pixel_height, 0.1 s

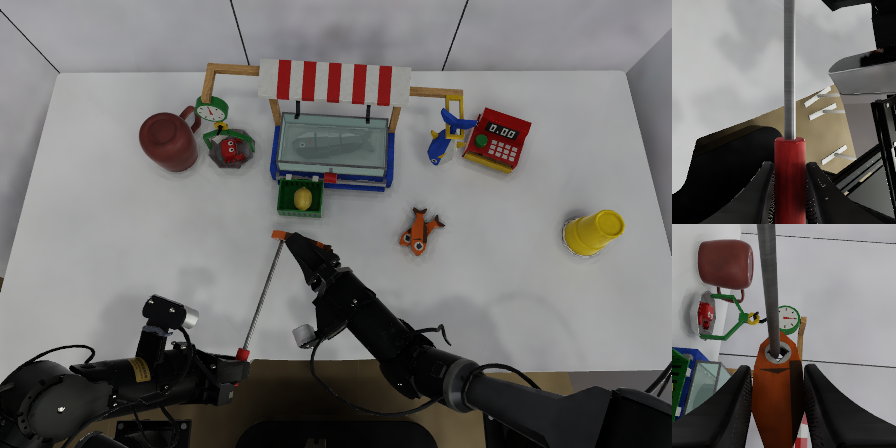R -53 590 159, -68 6 73, -9 -100 -1, 28. L -131 598 -3, 61 78 12, 78 -57 -27, 16. Camera 757, 0 95 31, 100 0 0

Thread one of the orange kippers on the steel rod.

R298250167500501500494 L235368160501500500484
